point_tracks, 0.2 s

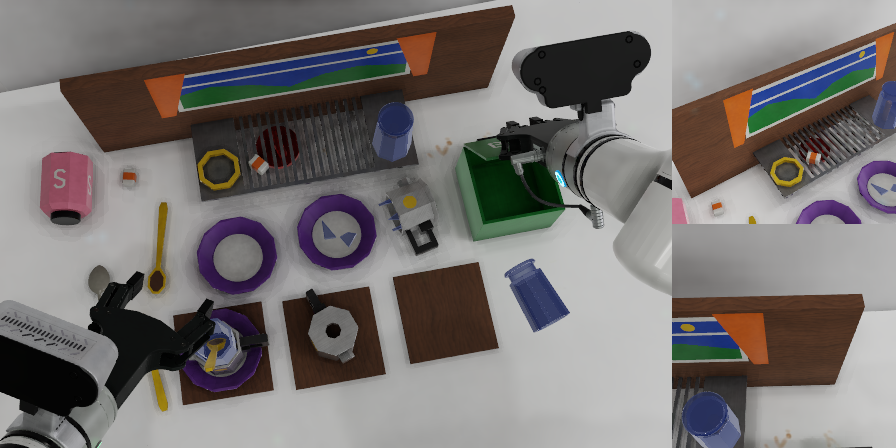R 191 -95 841, -10 -27 96, 98 -18 5, 17. L -152 70 753, 28 -46 84, 93 35 -11, 62. Camera 929, 0 -29 -96
0: (569.8, 151.5, 0.726)
1: (507.9, 132.9, 0.840)
2: (543.6, 126.5, 0.842)
10: (98.9, 384.6, 0.652)
11: (209.0, 317.9, 0.749)
12: (126.4, 284.9, 0.758)

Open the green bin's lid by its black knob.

0: (565.0, 115.5, 0.723)
1: (508.0, 118.9, 0.841)
2: (540.0, 113.4, 0.842)
10: (99.2, 384.9, 0.652)
11: (209.2, 317.9, 0.749)
12: (126.6, 285.0, 0.758)
